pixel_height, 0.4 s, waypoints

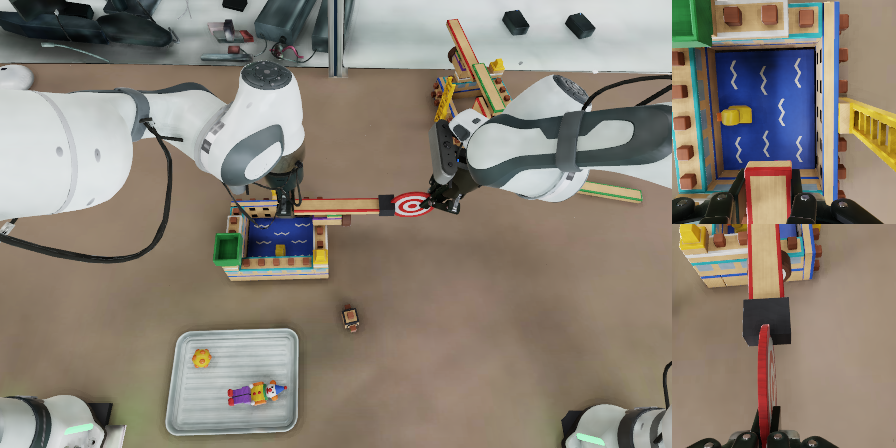R 194 757 438, -43 90 0, 1 1 100, 5. L -94 763 430, 0 100 -2, -1 2 100, 32. Camera 904, 0 89 45, 100 -1 0

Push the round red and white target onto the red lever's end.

R411202150499498506495 L304204146503500493468
